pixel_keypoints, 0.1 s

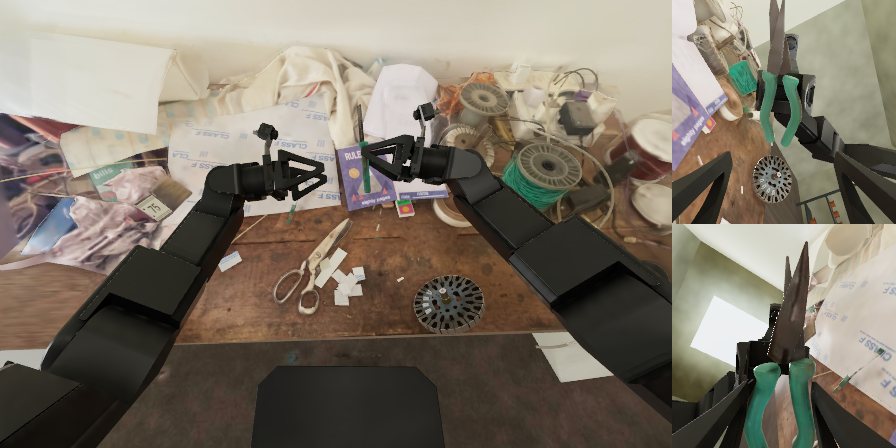R 59 -127 550, -98 -17 9, 10 -1 100, 47. L -31 -92 548, 99 -12 -1, -2 -8 -100, 80. Base. Camera 600, -1 -50 -87

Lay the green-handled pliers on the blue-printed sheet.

R596412500531387502531399492 L420436499481412494486434504 B500500500
